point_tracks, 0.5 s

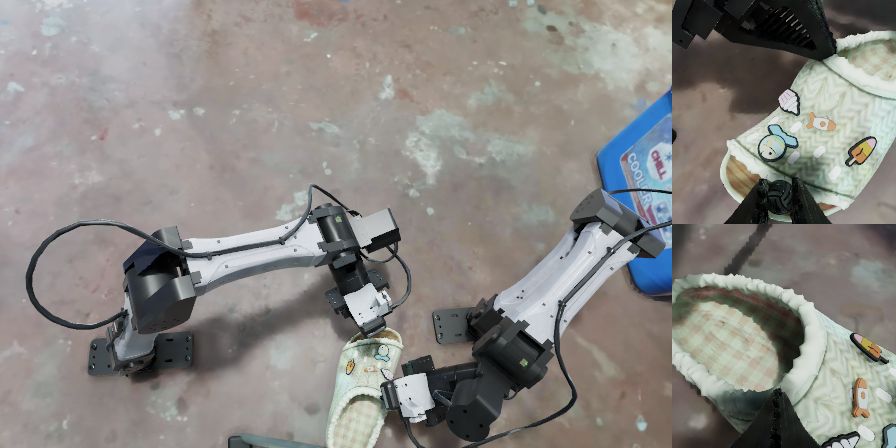R 90 302 720, -76 37 53, -23 -92 31, 0. L 63 186 739, 34 87 36, -89 42 -16, 14. Camera 883, 4 -35 -93
0: (449.6, 385.4, 0.656)
1: (389.0, 402.4, 0.717)
2: (385.9, 390.4, 0.723)
10: (348.9, 272.1, 0.696)
11: (362.9, 331.5, 0.736)
12: (379.4, 322.9, 0.742)

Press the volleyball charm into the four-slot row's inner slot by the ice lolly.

0: (449.6, 385.3, 0.656)
1: (388.9, 402.3, 0.717)
2: (385.8, 390.3, 0.723)
10: (350.7, 298.2, 0.699)
11: (360.0, 356.4, 0.739)
12: (370.4, 352.7, 0.742)
